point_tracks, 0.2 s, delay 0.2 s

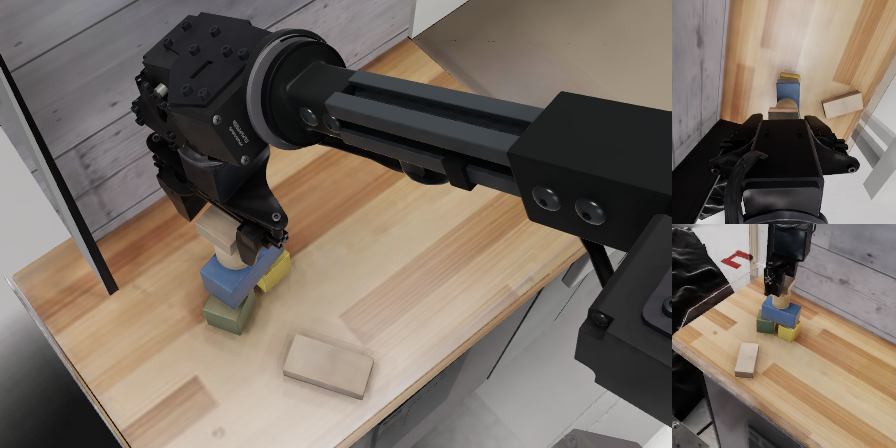R -72 -1 520, -2 45 89, 81 53 -26, 41. Camera 568, 1 -46 -89
0: (199.2, 114.6, 0.413)
1: (188.2, 196.9, 0.527)
2: (261.6, 247.4, 0.512)

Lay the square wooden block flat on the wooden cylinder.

0: (240.1, 69.7, 0.370)
1: (211.7, 164.5, 0.486)
2: (304.6, 228.0, 0.468)
